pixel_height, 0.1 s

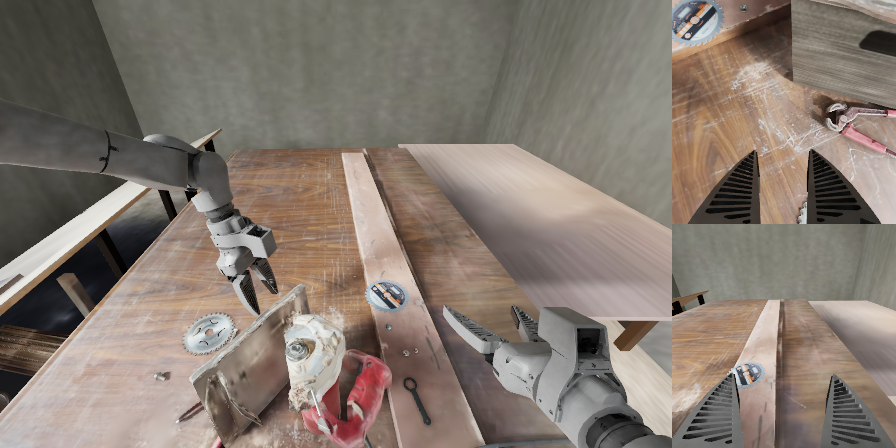R 271 414 337, -3 36 93, 100 3 2, 119. L -176 519 459, 24 97 -8, -36 1 -93, 65. Base. Camera 603, 0 54 84, 100 0 0

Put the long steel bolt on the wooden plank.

R481312190 L249309078499484503501 B500500500
